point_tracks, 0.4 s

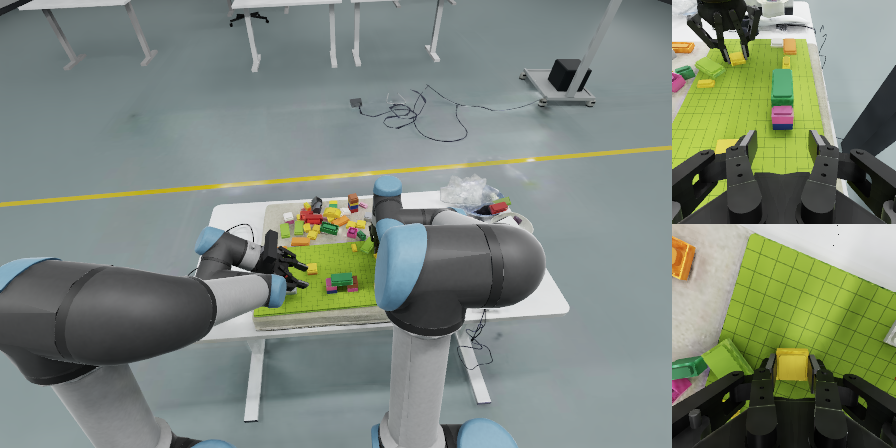R 147 98 1103, 3 69 72, 44 64 -63, 29. L -97 150 972, 78 38 49, 8 72 -69, 50. Camera 946, -3 -69 -72
0: (383.4, 229.0, 1.016)
1: (376.9, 248.8, 1.118)
2: (384.7, 259.2, 1.087)
10: (266.0, 262.3, 0.914)
11: (302.8, 286.0, 0.948)
12: (302.5, 266.1, 0.997)

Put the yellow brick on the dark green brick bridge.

0: (383.4, 224.5, 1.002)
1: (379.2, 247.9, 1.095)
2: (382.4, 252.1, 1.082)
10: (266.0, 262.2, 0.914)
11: (302.8, 285.9, 0.948)
12: (302.5, 266.0, 0.997)
